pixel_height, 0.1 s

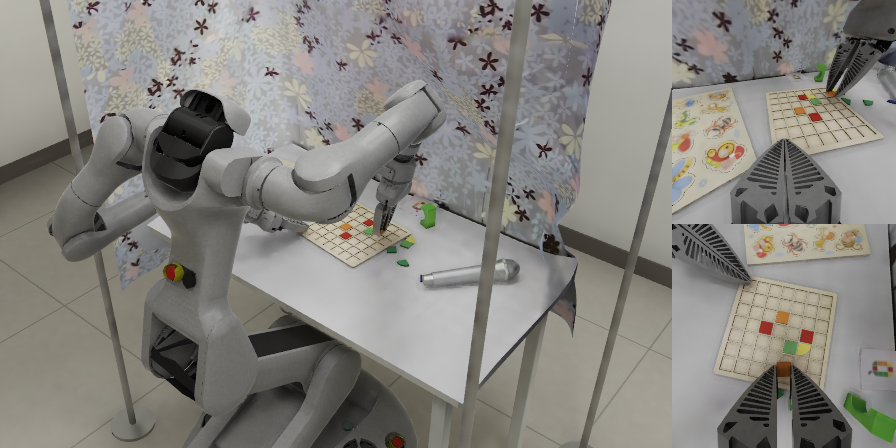R 117 1191 1722, -17 98 12, 57 0 82, 22. L -86 1215 1760, 67 61 42, 53 0 -85, 0. Camera 1234, 0 56 83, 100 0 0

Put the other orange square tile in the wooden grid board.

R371223040499511499497 L304227019
